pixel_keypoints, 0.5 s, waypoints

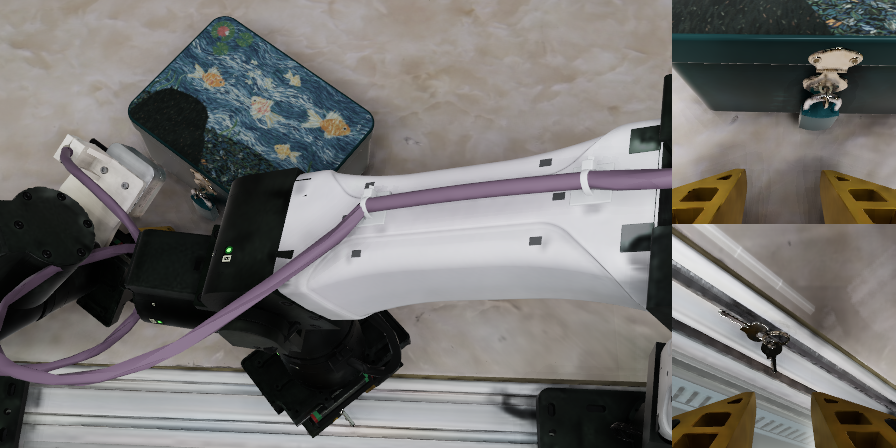R 7 131 663, 16 51 85, 79 -59 20, 26. L -161 0 725, 45 -32 83, 80 57 -22, 35. Camera 709, 0 -37 -93

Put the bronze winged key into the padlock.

R473676541479788536517738536 L204578500332525501287474499
